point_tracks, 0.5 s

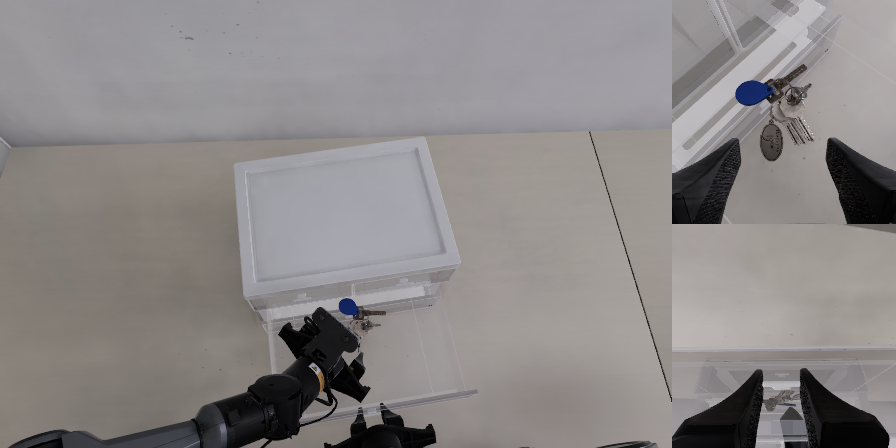R 60 311 768, -8 -20 98, -99 15 -5, 28. L 7 204 799, 36 -11 92, 78 58 -24, 68. Camera 940, -2 -43 -90
0: (386.5, 467.5, 0.651)
1: (387.3, 413.0, 0.769)
2: (358.0, 418.2, 0.767)
10: (310.9, 373.9, 0.688)
11: (360.9, 361.6, 0.789)
12: (320.1, 328.6, 0.810)

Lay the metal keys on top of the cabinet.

0: (386.4, 467.4, 0.651)
1: (384.6, 413.5, 0.769)
2: (360.8, 417.7, 0.767)
10: (312.9, 371.5, 0.681)
11: (366.0, 358.8, 0.778)
12: (324.6, 325.6, 0.801)
